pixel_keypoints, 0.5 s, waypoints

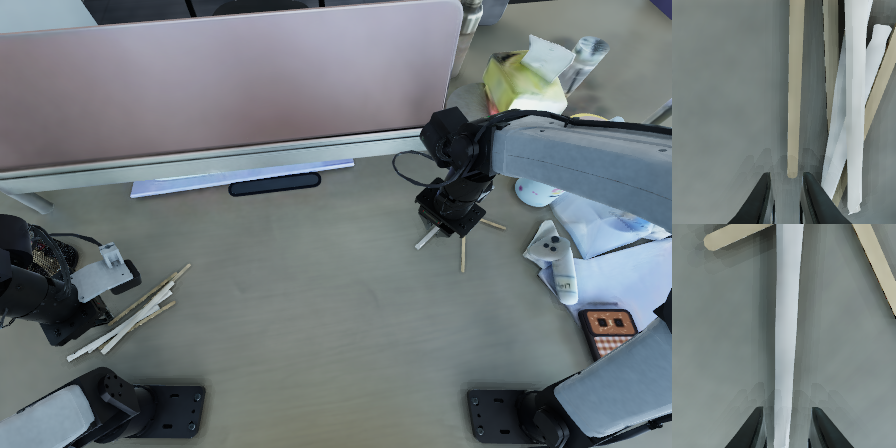R 194 8 575, 1 46 89, 69 64 -34, 21. L -401 156 506, 0 45 89, 71 63 -32, 15. Camera 554, -1 -44 -90

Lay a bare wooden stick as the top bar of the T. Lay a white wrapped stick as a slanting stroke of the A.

R613468550587505539600522543 L224618555284649546277630542
